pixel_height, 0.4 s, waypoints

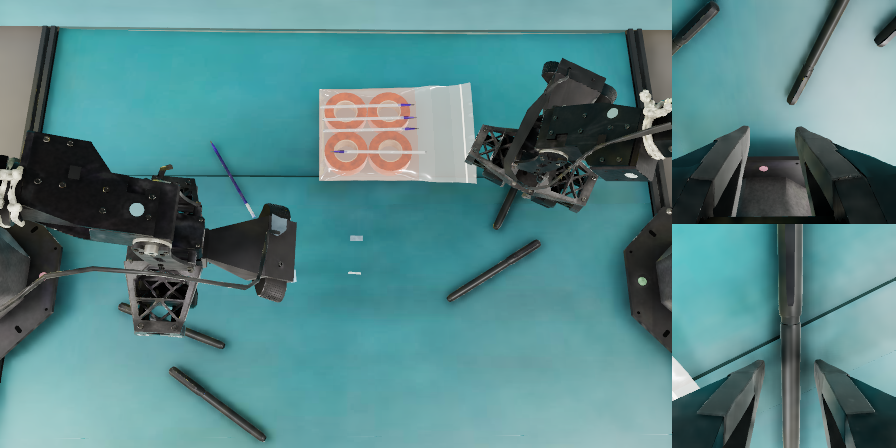R 243 785 302, 8 99 13, 89 -1 -46, 26. L -179 655 152, -19 98 1, -2 1 -100, 24. Camera 801, 0 95 30, 100 0 0

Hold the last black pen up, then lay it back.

R517184016500501500474 L171271147500499501502
